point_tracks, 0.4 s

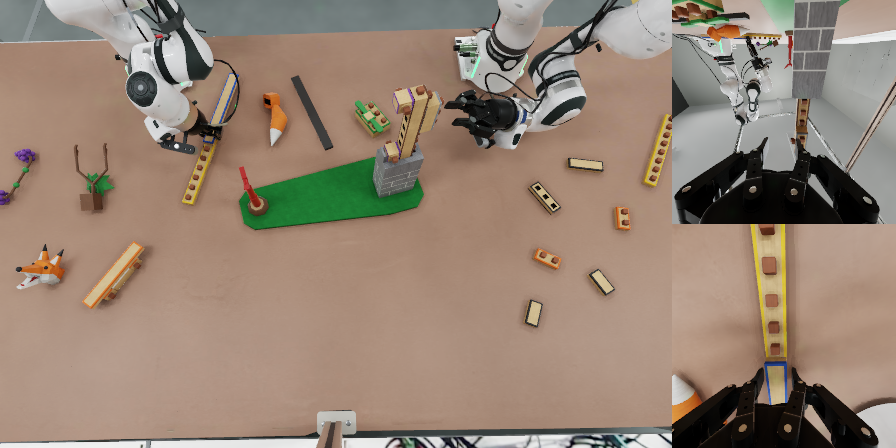R -373 -266 1189, 10 6 99, -97 -20 11, 47. L 285 -268 967, -90 10 -42, 26 90 -35, 47. Camera 1046, -2 -34 -94
0: (192.4, 121.9, 1.070)
1: (221.3, 136.6, 1.185)
2: (200.3, 132.6, 1.193)
10: (490.5, 114.1, 1.017)
11: (458.8, 124.5, 0.955)
12: (448.8, 102.4, 0.979)

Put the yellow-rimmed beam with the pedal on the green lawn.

0: (184.7, 123.7, 1.028)
1: (216.4, 141.4, 1.142)
2: (191.0, 136.5, 1.150)
10: (490.5, 114.0, 1.017)
11: (458.8, 124.4, 0.955)
12: (448.7, 102.4, 0.979)
